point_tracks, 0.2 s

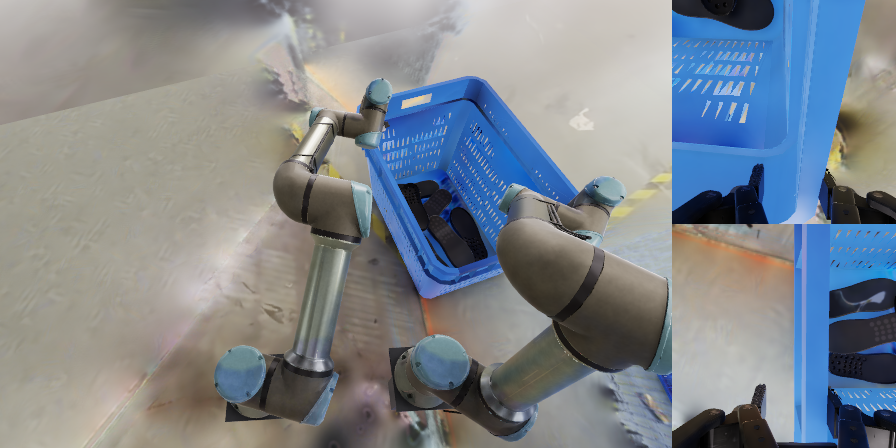R 608 75 1105, -1 48 88, -32 -83 45, 49. L 109 -388 1383, -6 -1 100, -94 33 -5, 45. Camera 1458, -1 -52 -85
0: (561.6, 230.6, 1.000)
1: (546.1, 259.3, 1.090)
2: (533.1, 239.4, 1.121)
10: (370.2, 110.8, 1.263)
11: (357.1, 123.1, 1.381)
12: (373.5, 117.5, 1.385)

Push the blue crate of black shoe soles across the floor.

0: (562.9, 234.4, 0.994)
1: (546.9, 262.9, 1.084)
2: (534.6, 242.9, 1.114)
10: (375.0, 110.2, 1.265)
11: (361.9, 122.1, 1.384)
12: (378.3, 116.8, 1.386)
